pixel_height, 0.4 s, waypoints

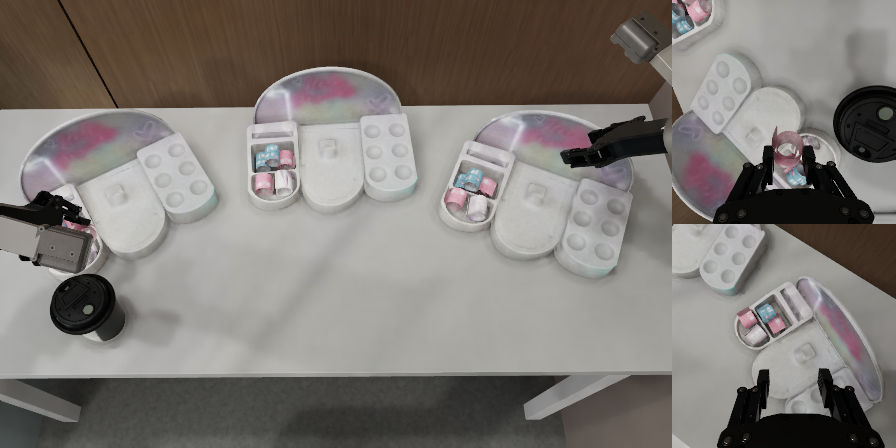R 319 604 429, -34 82 46, 81 1 58, 45. L -351 661 334, 29 89 34, -30 42 -86, 27. Camera 833, -1 89 46, 100 1 0

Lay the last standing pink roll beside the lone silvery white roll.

R584146229500500500501 L050243100506554549489
